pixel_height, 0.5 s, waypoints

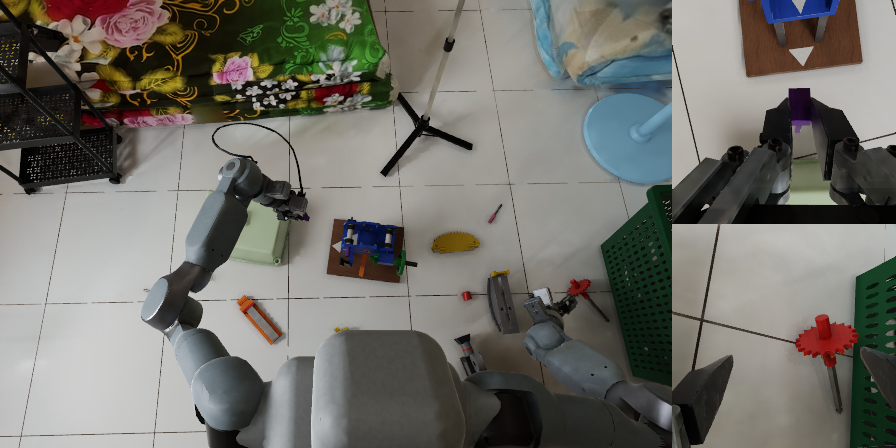R 686 1393 232, 50 70 50, 73 -65 18, 86. L -90 1278 455, 47 88 -4, -23 8 -97, 13. Camera 1515, 0 95 32, 100 0 0

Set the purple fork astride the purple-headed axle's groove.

R573296127481491487501 L346211232487492470487
